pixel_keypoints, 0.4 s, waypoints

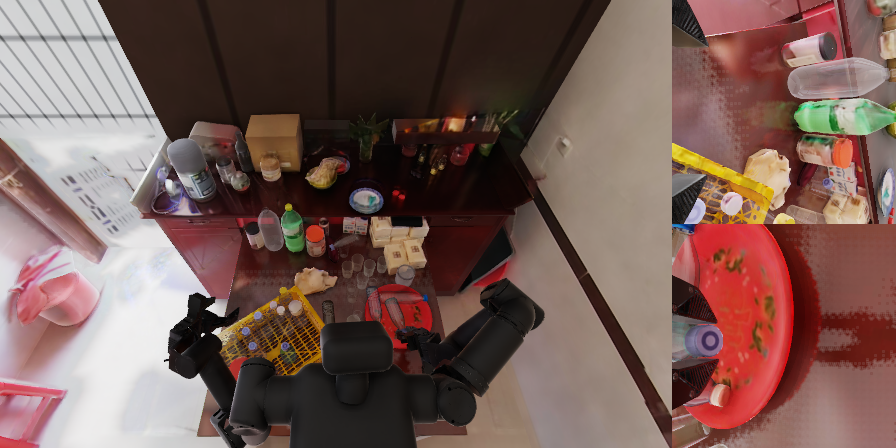R 280 445 1269, -15 11 98, -96 22 -17, 32. L -414 306 1182, 31 -22 93, 92 31 -24, 103. Camera 1368, 0 -62 -78

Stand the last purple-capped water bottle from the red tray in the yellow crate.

R578652456563644453555644447
